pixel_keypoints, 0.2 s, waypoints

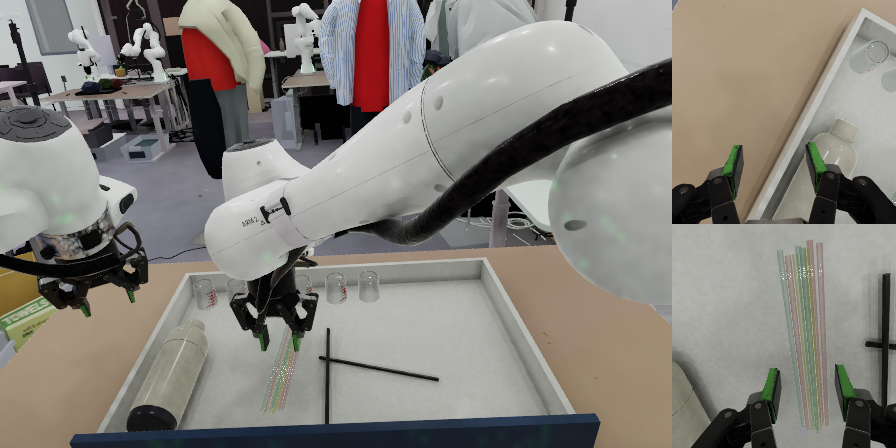R -92 199 746, 6 89 45, 99 -1 -12, 46. L -356 123 698, -14 66 74, 88 -27 40, 54. Camera 556, -7 -89 -45

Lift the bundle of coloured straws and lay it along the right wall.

R438593503428680503466681503 L254549500302604501247630499
